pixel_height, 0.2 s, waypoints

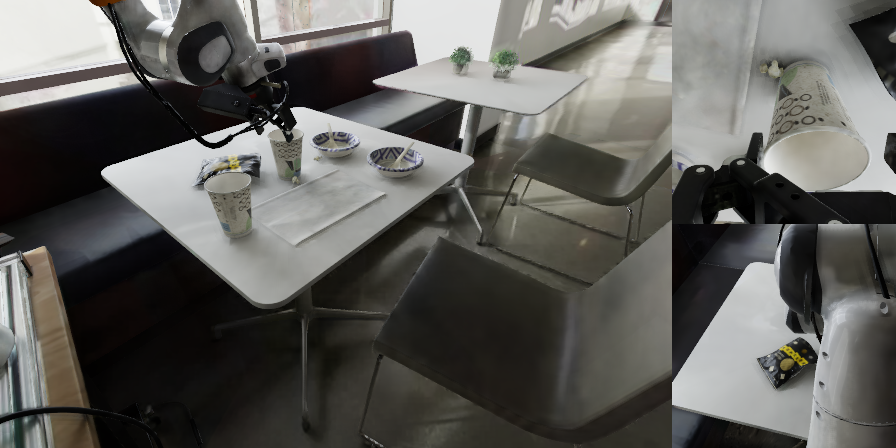R -149 325 829, 21 92 33, -84 0 54, 89. Camera 442, -1 57 82, 100 1 0

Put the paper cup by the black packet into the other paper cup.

R280142103500499500500
